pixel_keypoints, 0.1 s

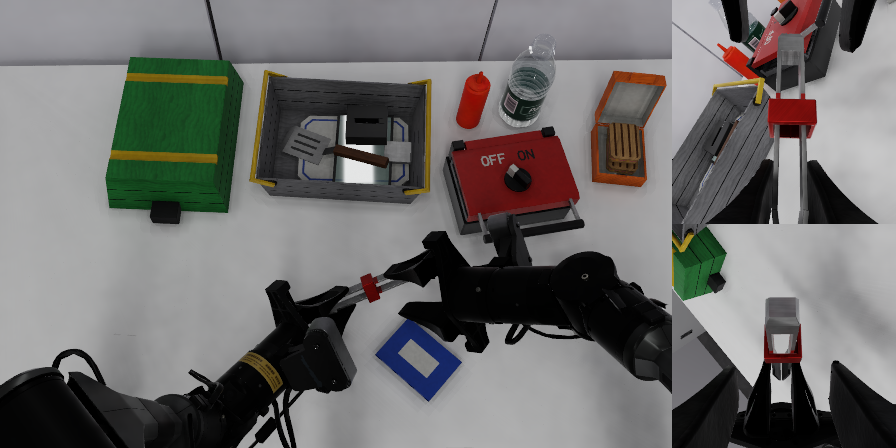R 79 75 817, -71 2 70, 39 85 36, 47. L 6 91 853, 61 -53 59, 38 85 36, 16. Camera 924, 0 -43 -90

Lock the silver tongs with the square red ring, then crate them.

R664606497561559497583636499 L438712500509625497503604503
